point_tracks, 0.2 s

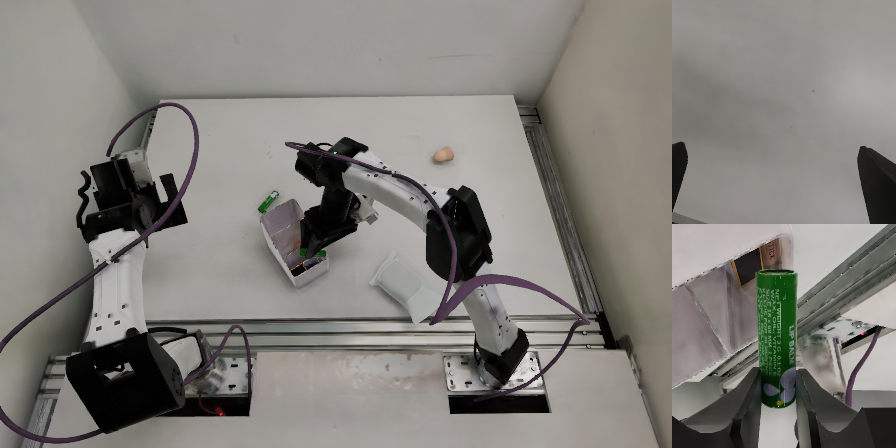R -56 54 906, -21 70 69, 53 67 -52, 18. L -378 -11 880, -23 -19 95, 95 -26 17, 90. Camera 939, -1 -50 -86
0: (320.0, 208.9, 0.823)
1: (305.5, 243.1, 0.916)
2: (314.4, 255.5, 0.896)
10: (143.0, 230.7, 0.765)
11: (181.7, 212.0, 0.889)
12: (127.6, 225.9, 0.870)

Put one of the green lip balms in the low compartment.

0: (321.7, 210.1, 0.823)
1: (305.0, 245.4, 0.910)
2: (309.6, 252.2, 0.901)
10: (143.0, 230.6, 0.765)
11: (181.7, 211.9, 0.889)
12: (127.6, 225.8, 0.870)
